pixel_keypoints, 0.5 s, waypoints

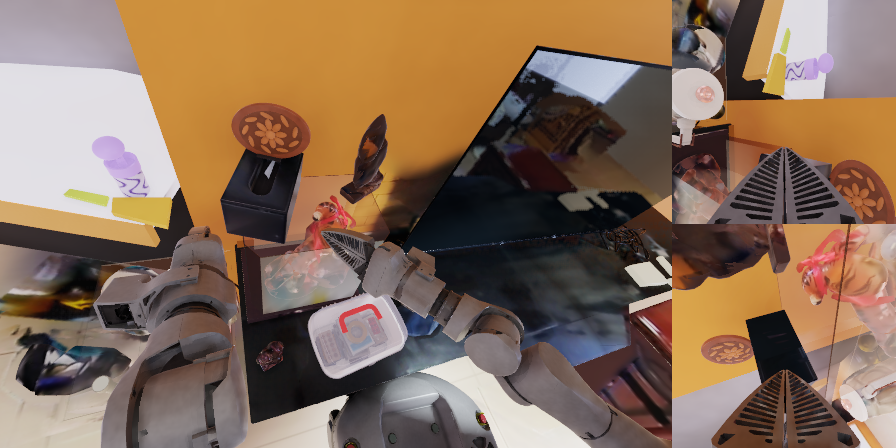R -15 20 567, -77 -46 44, -20 84 51, 0. L -237 16 492, -36 -37 86, 1 -92 -39, 0. Camera 888, 19 -61 -77

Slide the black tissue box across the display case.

R533554510487504509485515509 L368552544371499535373514535
